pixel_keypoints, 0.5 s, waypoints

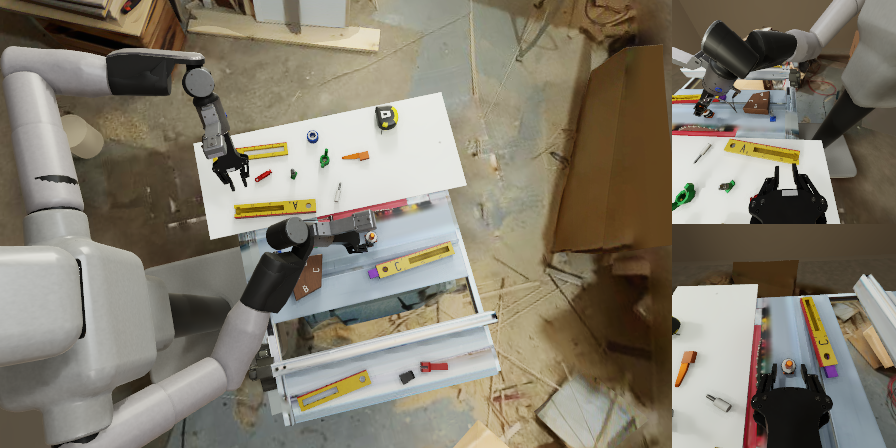R 78 30 1098, 70 4 71, 13 98 -18, 43. L -245 -101 1069, 20 80 56, -96 28 -6, 24. Camera 1135, 0 -19 -98

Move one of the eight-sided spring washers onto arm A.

R498517503529503502533534503 L387375501394445500413436501
